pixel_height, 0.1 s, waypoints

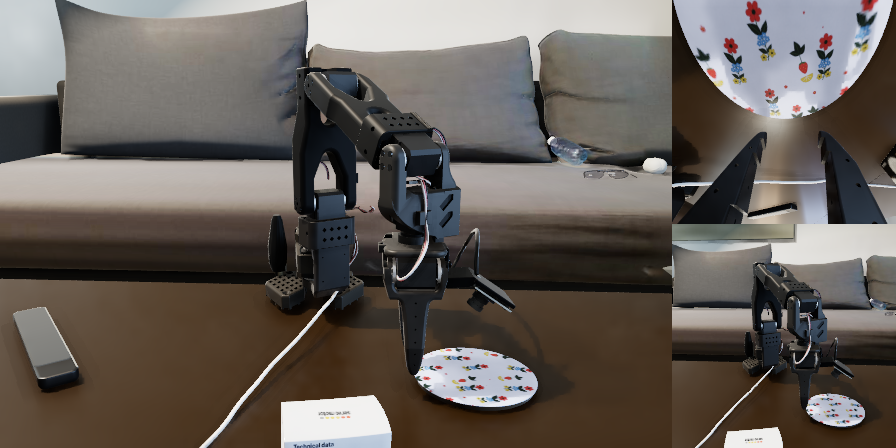R 62 210 431, 1 100 -2, -3 -2 -100, 34. Camera 240, 0 24 97, 100 0 0

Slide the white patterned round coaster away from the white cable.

R408350025501500501499
